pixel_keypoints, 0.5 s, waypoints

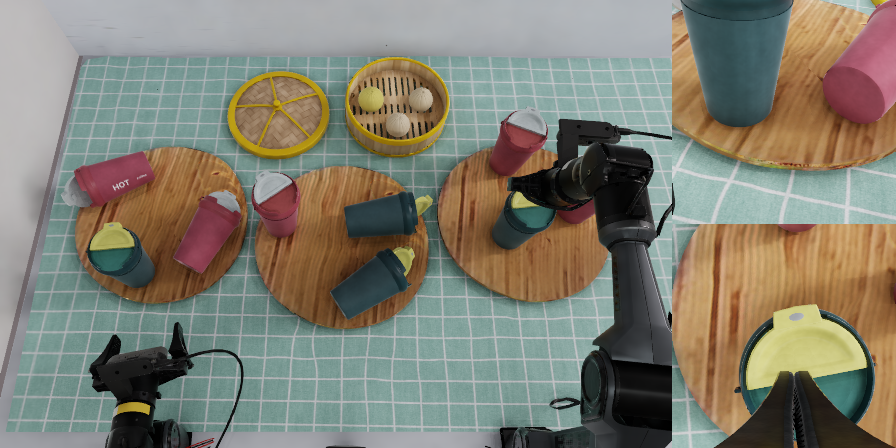R 334 -54 844, 1 3 100, 100 8 -1, 0. L -317 190 863, -13 -68 72, 98 -19 0, 100. Camera 969, -1 -39 -92

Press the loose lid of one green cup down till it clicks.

R738448496700460496712462496 L301768500347659500277679500
